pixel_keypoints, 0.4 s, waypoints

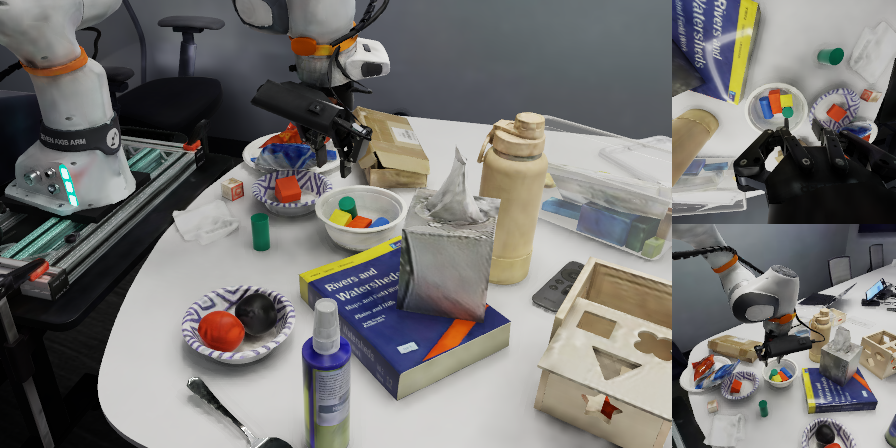R -4 -96 1005, 5 72 69, -80 -38 46, 46. Camera 577, 0 -86 -52

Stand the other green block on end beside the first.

R505331494528431500492410498
